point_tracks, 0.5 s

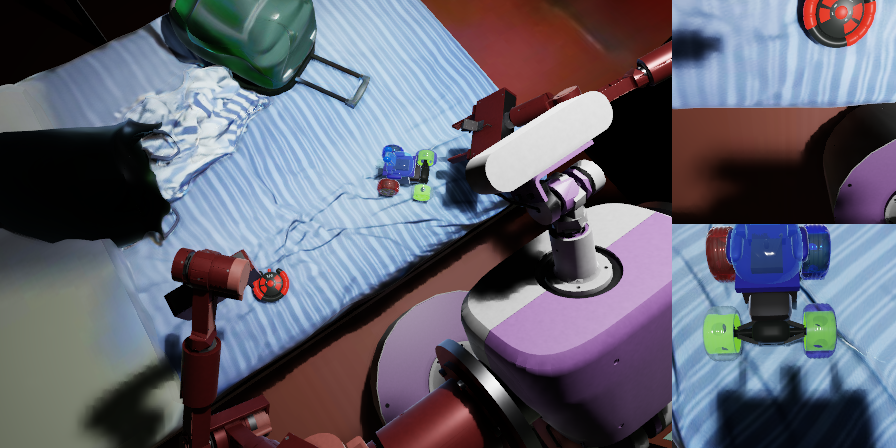R 311 -210 1130, -53 16 84, 19 -93 30, 92. L -227 152 932, 0 30 95, 84 -51 17, 92. Camera 1246, 0 -29 -96
0: (494.6, 126.6, 1.030)
1: (453.8, 162.0, 1.113)
2: (458.6, 124.1, 1.147)
10: (215.1, 285.5, 0.818)
11: (252.6, 281.1, 0.941)
12: (206.2, 309.4, 0.922)

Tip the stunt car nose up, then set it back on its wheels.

0: (479.3, 147.3, 1.111)
1: (437.6, 176.2, 1.183)
2: (441.6, 139.5, 1.215)
10: (215.1, 285.5, 0.818)
11: (252.6, 281.1, 0.941)
12: (206.2, 309.4, 0.923)
